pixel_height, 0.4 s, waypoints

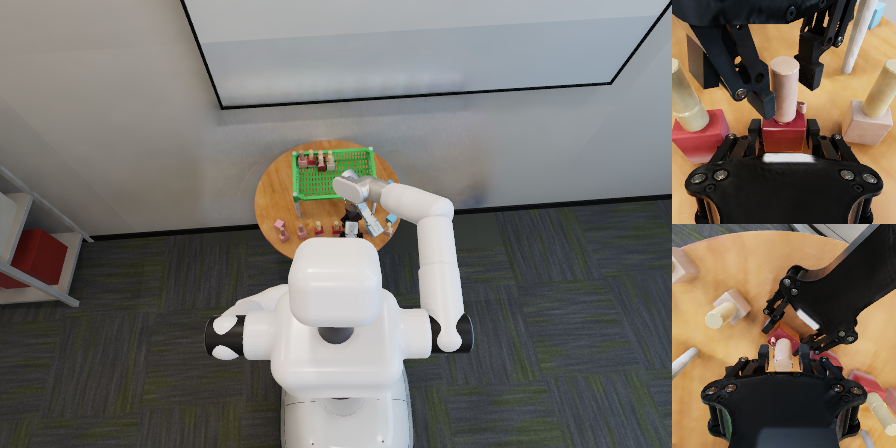R 36 1268 690, 0 100 0, -83 0 -56, 28. L 34 1322 683, 10 45 89, 99 0 -11, 37. Camera 1340, -2 88 48, 100 2 0

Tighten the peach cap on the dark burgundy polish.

R352224073501500500497 L352232018500500500495
